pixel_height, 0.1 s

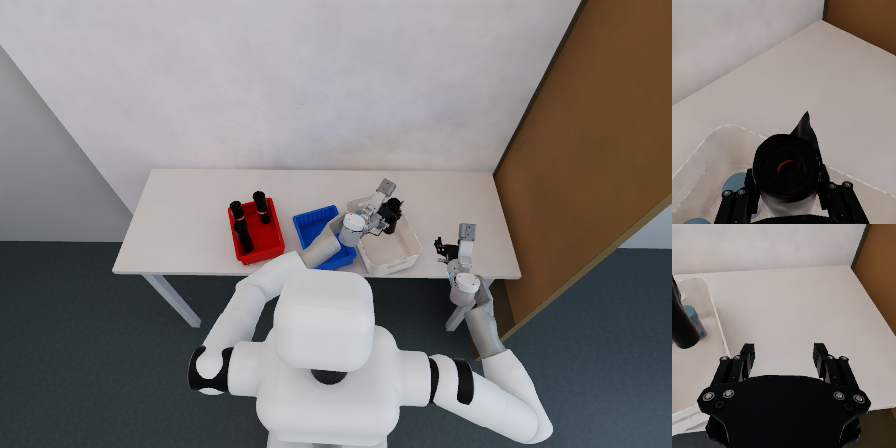R 362 1033 631, 11 47 88, 99 0 -12, 57. L 189 1033 761, 57 50 65, 76 -1 -65, 45. Camera 1236, 0 83 56, 100 0 0

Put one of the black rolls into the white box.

R449241205500500500501 L394214174500500501483
